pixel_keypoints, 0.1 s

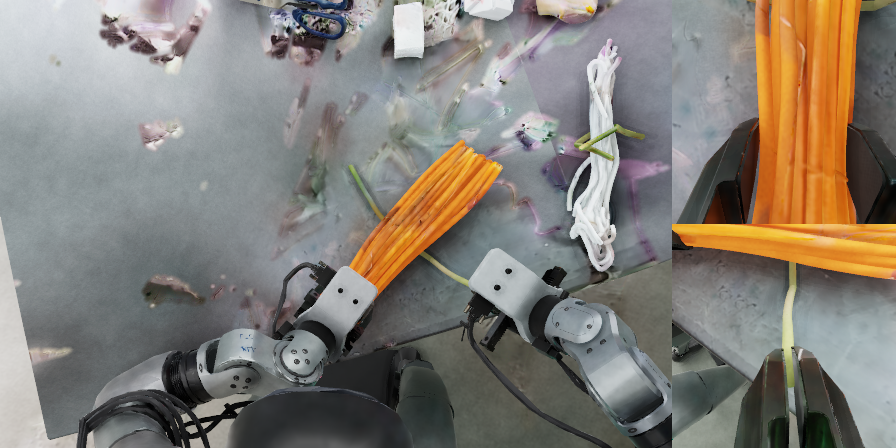R 171 78 770, -44 -18 88, 60 -79 14, 3. L 22 87 827, 42 -40 82, 79 60 -11, 42. Camera 853, 0 -16 -99

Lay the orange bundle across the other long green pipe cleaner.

R712638488638605495647587494 L475681500524609503511595497
